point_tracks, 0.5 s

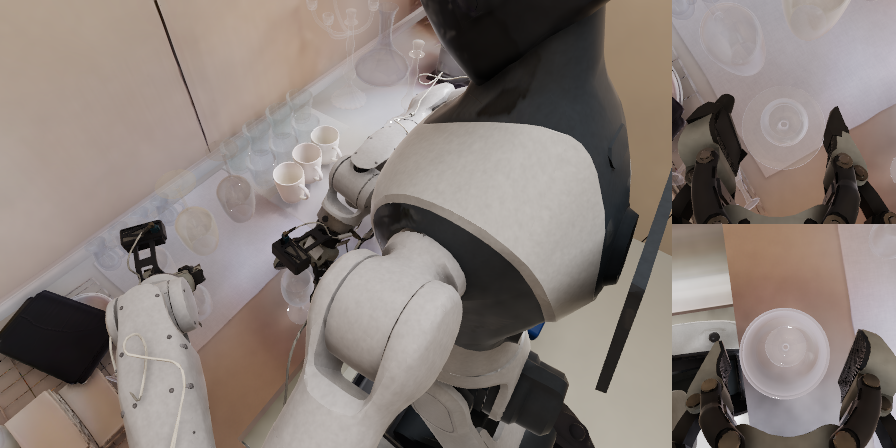R -82 124 777, -51 82 26, -69 -57 43, 97. L -311 102 760, -27 -9 96, 93 -30 23, 69. Camera 815, 0 -61 -79
0: (325.6, 237.1, 0.746)
1: (315.0, 304.5, 0.752)
2: (277.4, 267.1, 0.803)
10: (169.6, 291.0, 0.645)
11: (201.2, 268.3, 0.770)
12: (155.5, 283.0, 0.750)

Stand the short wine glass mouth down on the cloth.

0: (325.8, 238.7, 0.750)
1: (314.7, 305.0, 0.757)
2: (278.5, 269.1, 0.806)
10: (169.7, 291.5, 0.647)
11: (196.3, 270.4, 0.770)
12: (160.9, 281.8, 0.754)
